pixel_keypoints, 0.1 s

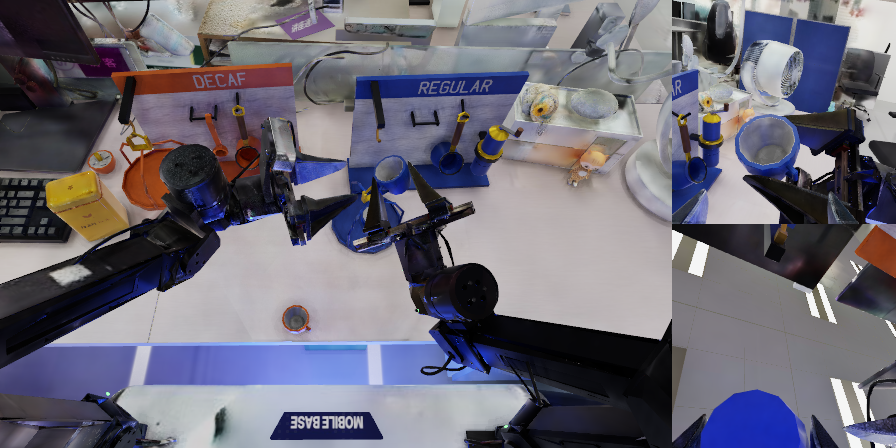R 80 -65 545, -29 -95 15, -88 32 34, 47. L 9 -56 525, 97 -22 10, 23 76 -61, 59. Camera 716, 2 -48 -88

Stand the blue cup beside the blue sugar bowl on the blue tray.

R586553494575417495541437485 L417465500514471497500406503
